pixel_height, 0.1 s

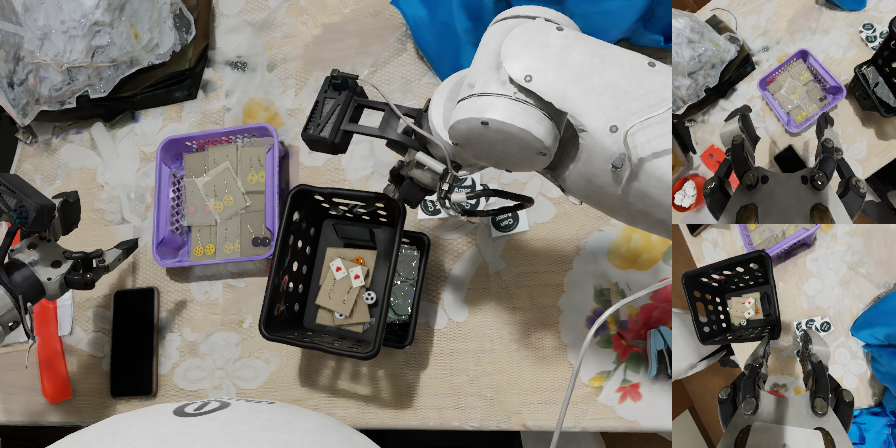R -138 671 213, -55 84 5, 32 16 93, 42. L -513 683 186, 38 63 67, 82 10 -56, 83. Camera 877, -29 93 23, 95 30 0

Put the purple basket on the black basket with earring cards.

R431170208503507502501 L123235178497518508483
